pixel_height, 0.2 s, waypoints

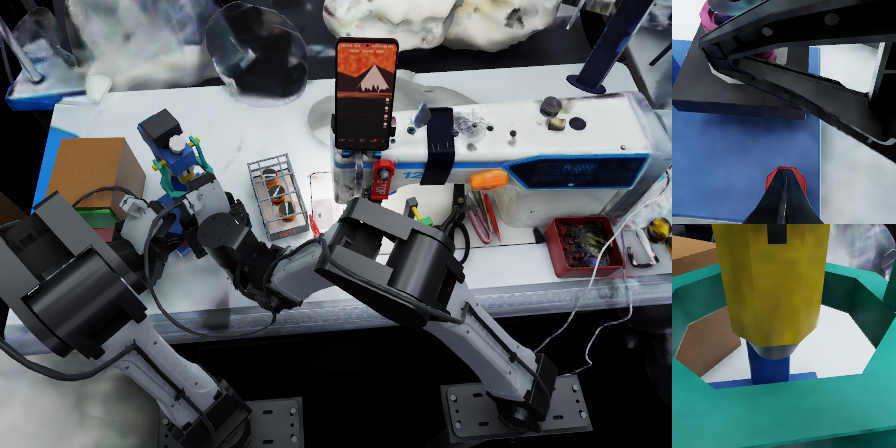R -232 748 448, -56 21 80, 82 0 57, 45. L -270 791 395, 55 58 60, 74 0 -68, 0. Camera 826, 0 88 47, 100 0 0

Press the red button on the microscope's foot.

R198200077499500499501 L177240032500500500500
